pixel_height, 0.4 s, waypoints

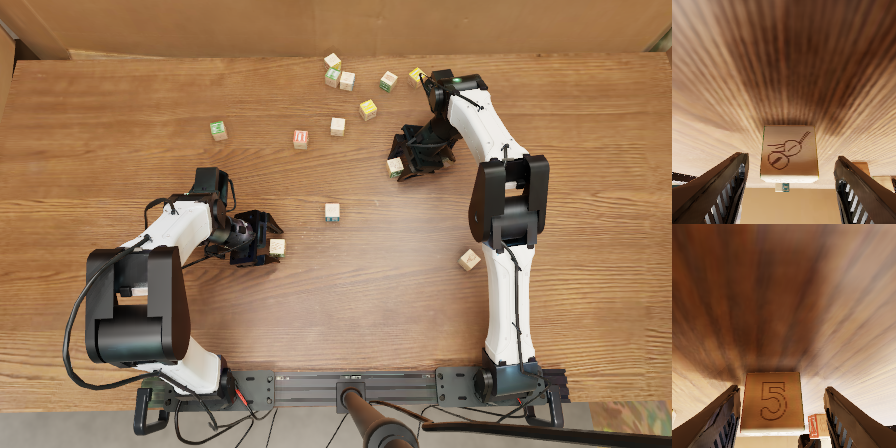R 138 874 430, -49 86 -17, 28 -3 -96, 53. L -123 865 248, 59 81 1, 2 -2 100, 53. Camera 893, 0 95 32, 100 0 0

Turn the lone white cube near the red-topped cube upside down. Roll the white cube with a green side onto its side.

R398165022503499500482 L276248021498501501482
